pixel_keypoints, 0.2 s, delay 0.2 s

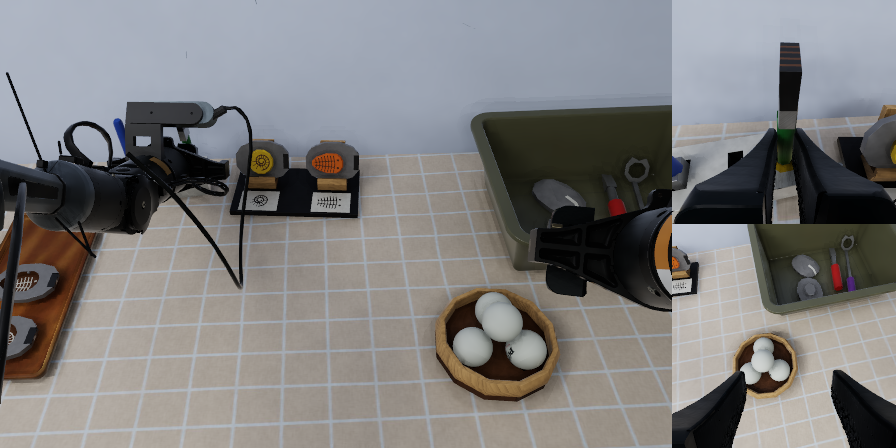R 199 25 398, 12 8 99, 99 11 -13, 65. L -198 -92 744, 7 -33 94, 100 3 -7, 11. Camera 525, -2 -70 -71

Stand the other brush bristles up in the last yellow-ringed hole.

R860546499712540500842562499 L321432501375400500334398502
